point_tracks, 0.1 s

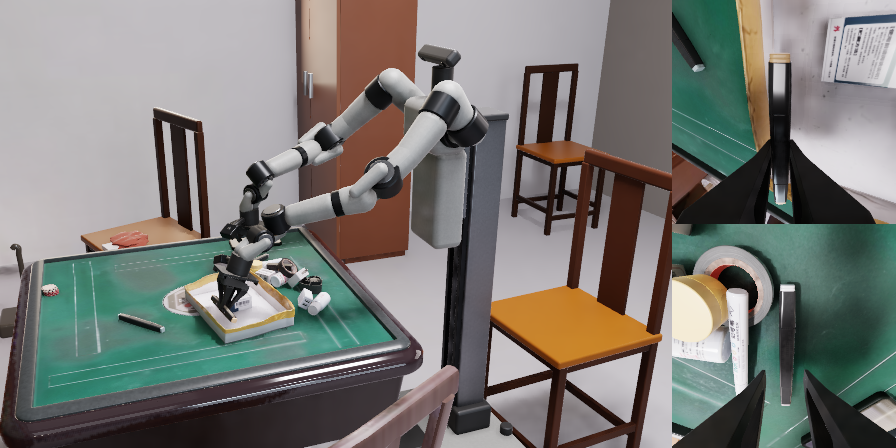R -253 81 2079, 1 94 34, -84 -18 52, 33. L -276 203 1722, -36 93 12, 80 24 56, 15. Camera 840, 0 -94 -34
0: (249.2, 213.1, 2.038)
1: (258.1, 252.8, 2.065)
2: (244.4, 249.3, 2.092)
10: (241.0, 261.3, 1.708)
11: (230.7, 307.1, 1.732)
12: (218.2, 304.7, 1.712)

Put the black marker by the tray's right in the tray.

0: (249.2, 213.1, 2.038)
1: (258.1, 252.8, 2.065)
2: (244.5, 249.4, 2.092)
10: (240.3, 267.8, 1.717)
11: (227.7, 312.9, 1.737)
12: (220.6, 311.6, 1.726)
